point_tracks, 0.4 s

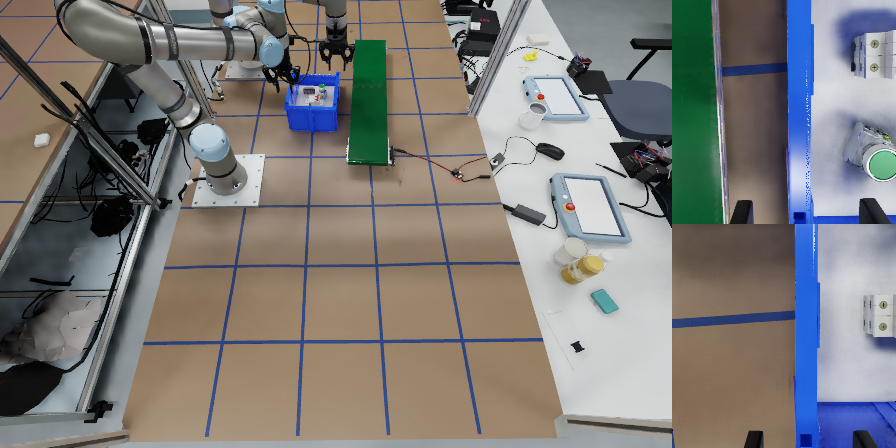R -199 -525 1226, 1 48 88, 100 5 -4, 49. L 4 -640 1291, 1 48 88, -100 -5 4, 56. Camera 995, -2 -49 -87
0: (279.8, 60.4, 1.121)
1: (276.2, 89.0, 1.228)
2: (293.8, 89.6, 1.225)
10: (336.9, 38.6, 1.186)
11: (327.9, 67.5, 1.293)
12: (346.4, 68.1, 1.290)

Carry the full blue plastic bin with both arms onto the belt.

0: (282.1, 69.7, 1.159)
1: (278.4, 96.7, 1.265)
2: (295.6, 97.3, 1.262)
10: (337.3, 49.5, 1.217)
11: (328.6, 76.9, 1.324)
12: (346.6, 77.5, 1.321)
